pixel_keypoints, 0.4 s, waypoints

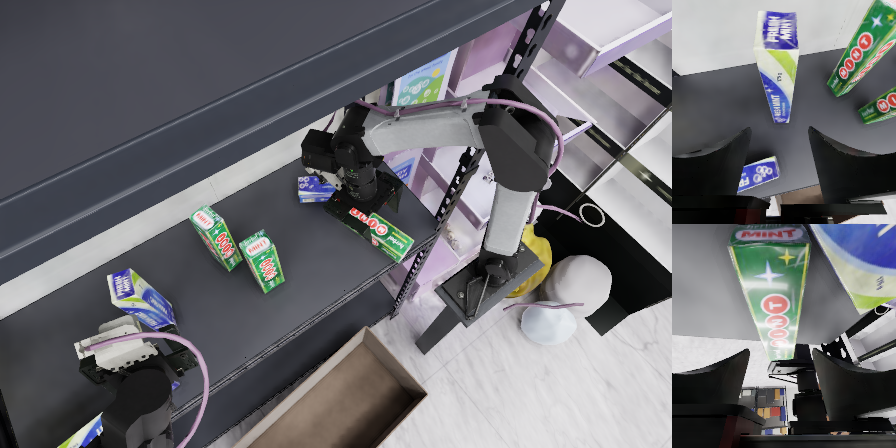R 90 -4 839, 14 49 86, 63 -71 31, 85. L -303 188 655, -39 -61 69, 91 -34 22, 77. Camera 795, 0 -47 -88

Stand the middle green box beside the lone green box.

R541467537530540532560485532 L321774500347654501283692499
